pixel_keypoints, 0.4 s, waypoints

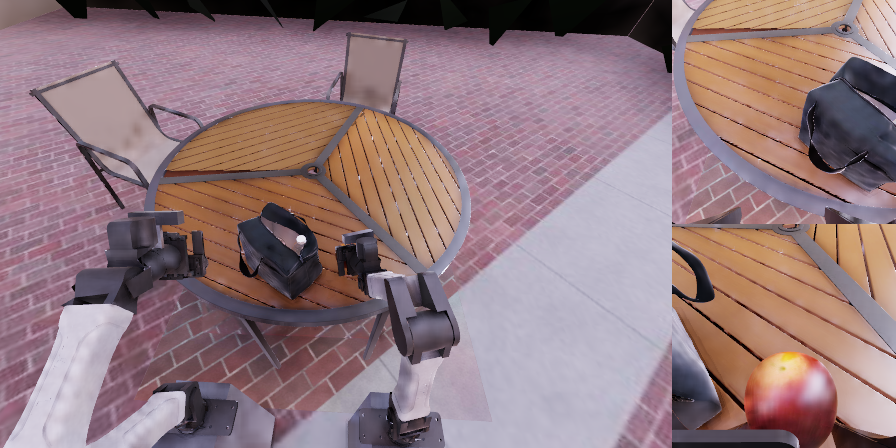R 50 134 941, -27 -24 93, 96 -18 23, 72. L -353 98 656, -6 -16 99, 100 -2 6, 74. Camera 883, 3 -64 -76

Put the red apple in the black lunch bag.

R528552436506531445521528437 L326589500374560500335562500
